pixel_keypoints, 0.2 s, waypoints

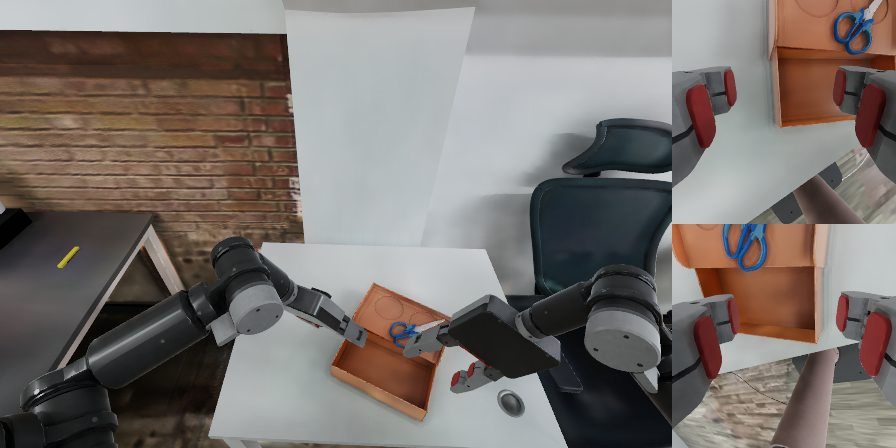R 215 317 712, -35 57 74, 80 60 -9, 106. L 8 255 772, 36 51 78, 83 21 -52, 106. Base. Camera 845, 1 -73 -68

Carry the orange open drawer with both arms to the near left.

R631700515573694509618746515 L488641526529677525487647522 B500500499
